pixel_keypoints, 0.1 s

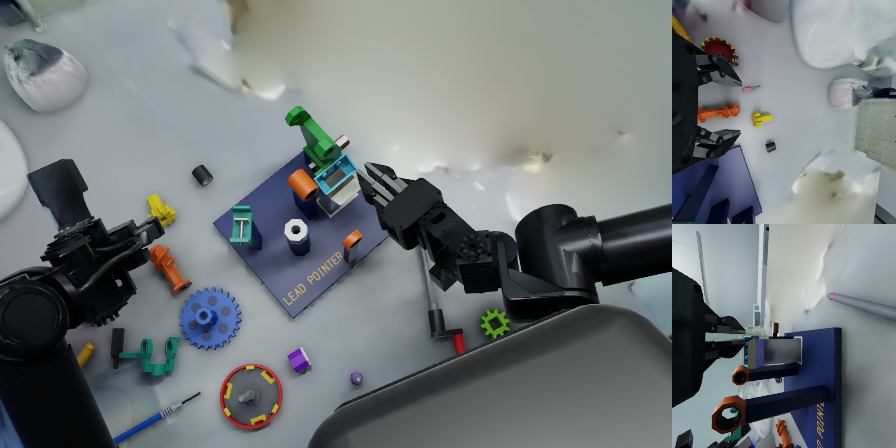R 49 -69 801, -60 -57 57, -76 64 -16, 11. L -301 18 800, -14 -19 97, 92 -40 5, 68. Camera 907, 0 -25 -97

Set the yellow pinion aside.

R590499500540422500526438501 L284527535330491533278527531
